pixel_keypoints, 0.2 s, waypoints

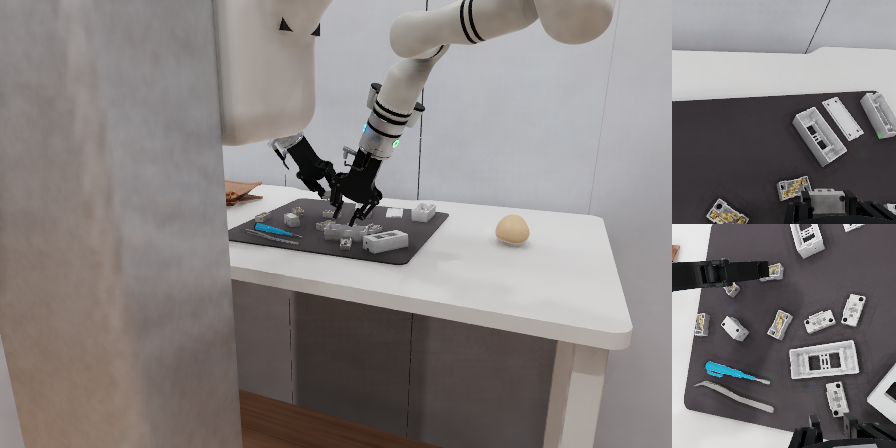R 18 -16 864, -32 77 55, 89 45 -11, 26. L -17 -72 1053, 50 71 49, 75 -8 -66, 36. Camera 295, 0 -96 -28

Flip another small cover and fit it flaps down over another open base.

R526402499499485501520496501 L468386505501454511483456503
